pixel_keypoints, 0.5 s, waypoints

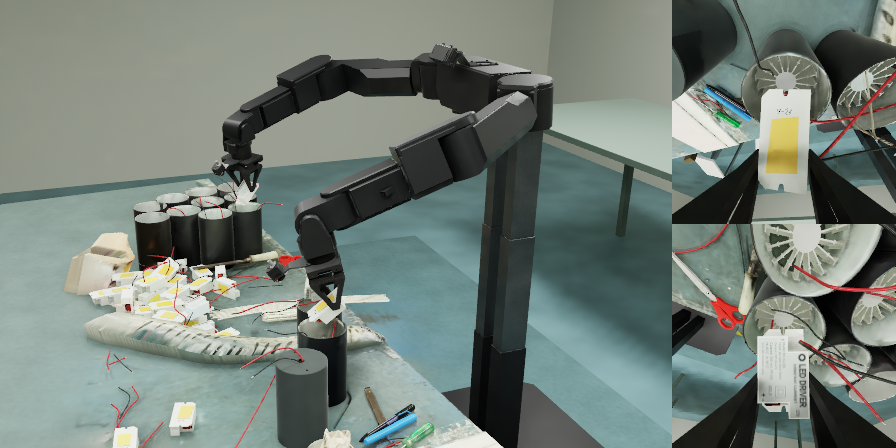R -250 -105 2201, 9 88 46, -79 -22 57, 39. L -4 144 1513, 26 90 35, -8 -34 94, 41. Camera 866, 0 -94 -34

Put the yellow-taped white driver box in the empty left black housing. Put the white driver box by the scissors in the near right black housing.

R405394503414454508410452498 L476541506495620492495626518
